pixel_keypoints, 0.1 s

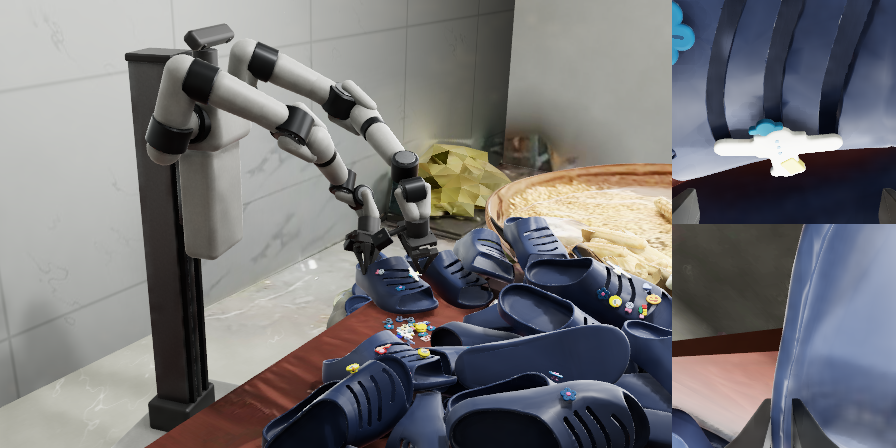R 76 116 1969, -7 95 -30, 91 18 38, 7. L 194 89 1897, 5 80 60, -29 -56 78, 68. Camera 844, 0 -94 -34

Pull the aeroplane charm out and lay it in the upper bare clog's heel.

R534502498527570499534571498 L580497499573542497586572500
